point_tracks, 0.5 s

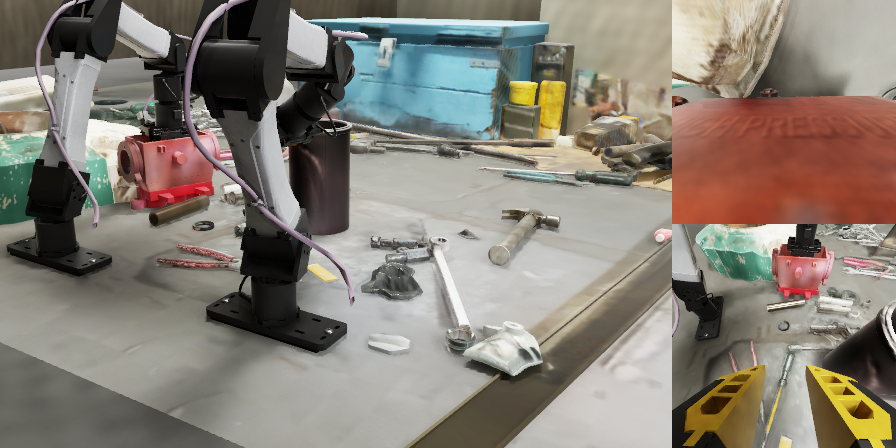R -120 -136 1145, -58 37 72, 69 -25 68, 39. L -359 -130 1471, -4 94 34, 78 -18 59, 23. Camera 438, 1 -95 -32
0: (304.2, 109.0, 1.058)
1: (251.8, 146.8, 1.124)
2: (278.2, 141.1, 1.165)
10: (168.5, 109.5, 1.430)
11: (180.0, 163.2, 1.484)
12: (161.5, 165.8, 1.458)

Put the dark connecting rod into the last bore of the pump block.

0: (304.1, 109.0, 1.058)
1: (251.7, 146.9, 1.124)
2: (278.3, 141.1, 1.165)
10: (157.9, 69.0, 1.371)
11: (177.6, 120.5, 1.448)
12: (156.3, 126.6, 1.423)
